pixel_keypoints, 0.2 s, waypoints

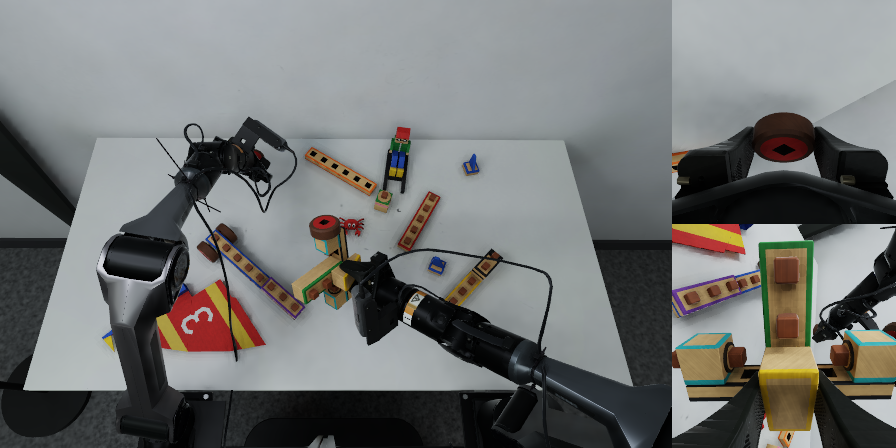R 23 89 735, -73 -30 62, -12 -83 -55, 31. L -188 -148 961, 13 -14 98, -81 -58 3, 51. Camera 884, 1 -42 -91

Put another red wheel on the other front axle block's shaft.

R570619500515587495512564506 L398396460406371455426397466
